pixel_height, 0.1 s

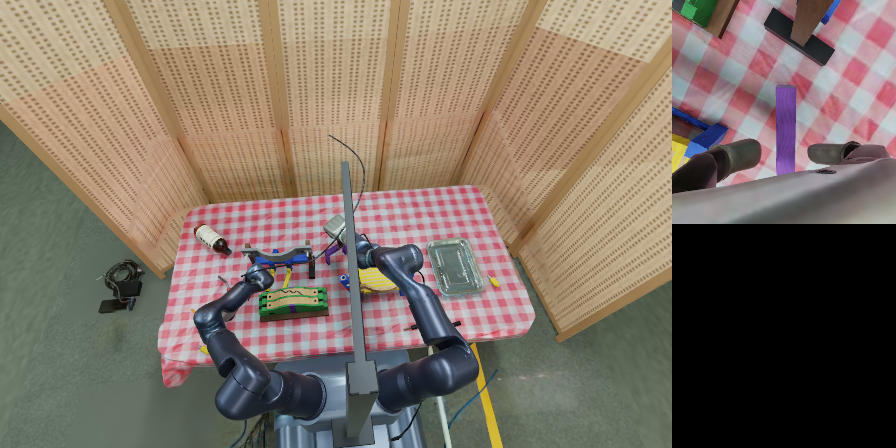R -27 1140 701, -13 99 -8, -57 -1 82, 36, tips -11 90 122, -27 120 149, -30 76 98, -43 78 82, -58 81 72. L -419 1246 510, -1 76 65, -81 37 -45, 19, tips -3 93 114, 16 109 145, 17 78 90, 32 83 76, 51 85 69. Camera 1282, -2 83 56, 100 2 0

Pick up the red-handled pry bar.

R336241142500500500505t500500499i500500500l500500500 L236301035502493494481
